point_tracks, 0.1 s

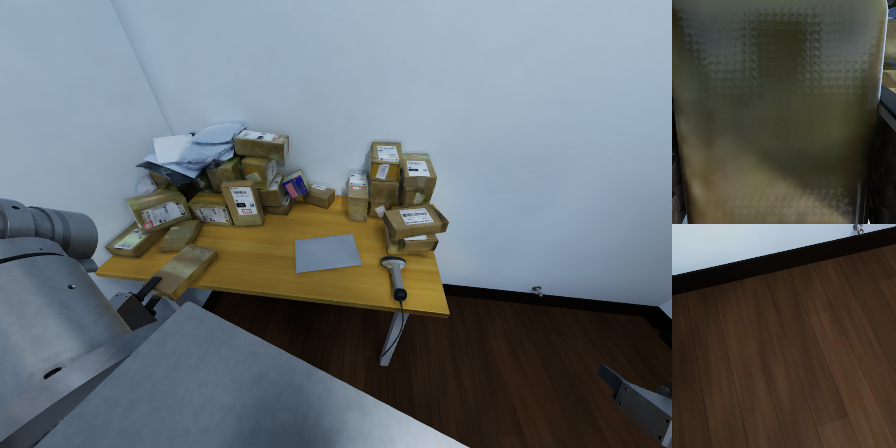R 582 312 446, 34 2 94, 90 27 -33, 78. L -564 196 727, 12 -62 78, 1 -78 -62, 40. Base. Head 24 40. Camera 645, 0 -76 -65
0: (707.9, 437.2, 0.333)
1: (602.0, 372.0, 0.462)
2: (669.1, 397.2, 0.430)
10: (127.6, 321.4, 0.634)
11: (154.2, 279.7, 0.709)
12: (163.0, 291.2, 0.746)
base: (0.000, 0.000, 0.000)
head: (0.420, 0.699)

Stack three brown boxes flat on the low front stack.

0: (707.8, 437.3, 0.333)
1: (602.0, 372.0, 0.462)
2: (669.0, 397.2, 0.430)
10: (127.0, 320.4, 0.631)
11: (156.9, 282.6, 0.718)
12: (159.9, 286.5, 0.731)
head: (0.418, 0.698)
